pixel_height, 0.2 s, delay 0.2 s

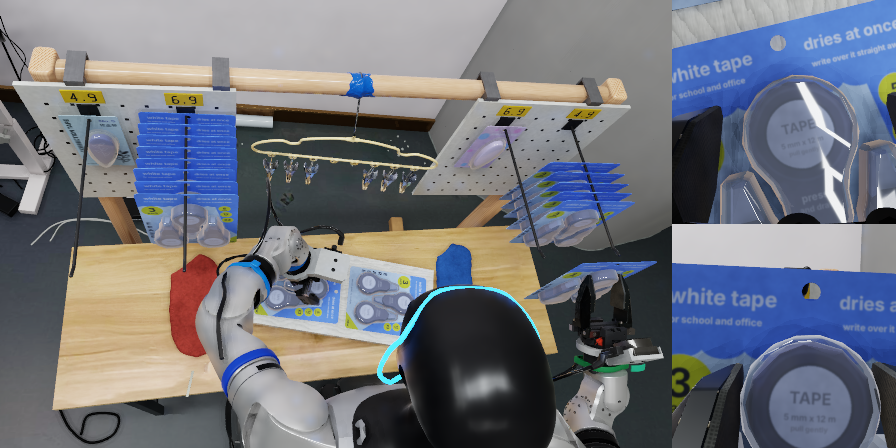R 526 612 223, -10 -50 86, 99 -5 9, 47. L 139 887 279, 52 84 -14, -23 -2 -97, 63. Camera 939, 17 89 42, 98 -19 0

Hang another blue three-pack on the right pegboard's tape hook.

R607278337501500501481 L320288036500496500495
